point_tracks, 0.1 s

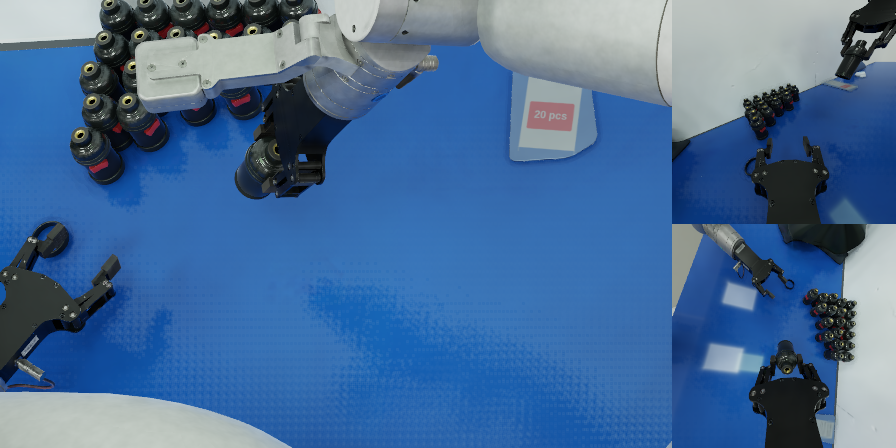R -51 -56 805, -39 32 86, -17 -95 27, 39. L -244 30 933, 52 -72 45, 85 45 -26, 58. Camera 861, -19 -44 -88
0: (331.3, 92.2, 0.701)
1: (279.8, 189.3, 0.797)
2: (268.9, 122.1, 0.813)
10: (-5.6, 354.7, 0.879)
11: (112.5, 275.0, 0.923)
12: (48.3, 237.5, 0.943)

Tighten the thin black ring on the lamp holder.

0: (331.7, 90.0, 0.701)
1: (276.7, 164.5, 0.802)
2: (272.0, 141.9, 0.807)
10: (-21.2, 356.3, 0.883)
11: (95.6, 275.8, 0.931)
12: (31.2, 241.9, 0.953)
